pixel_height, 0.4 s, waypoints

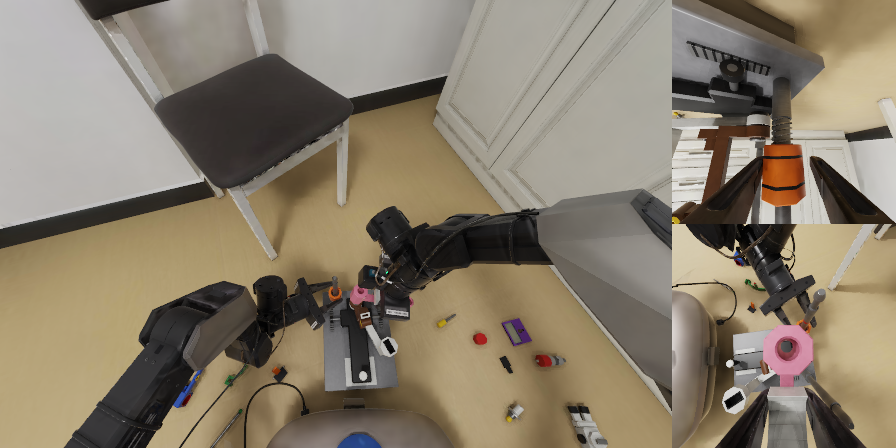R 88 531 137, -21 98 -3, 7 5 100, 30. L -7 656 180, 81 38 45, -48 -1 88, 43. Camera 823, 0 86 51, 100 0 0

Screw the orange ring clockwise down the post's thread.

R379297292500500500484 L335294168500484499478
